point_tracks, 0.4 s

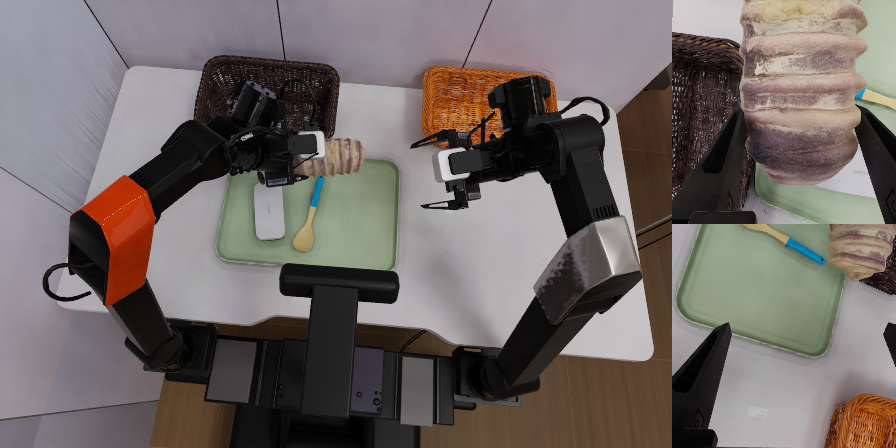R 142 -79 707, -73 11 68, -17 -99 -1, 93. L -62 -120 790, 49 -5 87, 8 100 1, 64. Camera 872, 2 -34 -94
0: (493.5, 160.4, 0.626)
1: (428.0, 209.8, 0.708)
2: (416.8, 142.1, 0.707)
10: (260.3, 152.3, 0.686)
11: (304.1, 181.2, 0.791)
12: (300.3, 135.8, 0.790)

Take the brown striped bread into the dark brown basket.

0: (497.4, 158.5, 0.625)
1: (431.5, 208.7, 0.707)
2: (420.3, 140.4, 0.707)
10: (219.9, 103.2, 0.723)
11: (267.7, 122.8, 0.826)
12: (264.3, 100.6, 0.825)
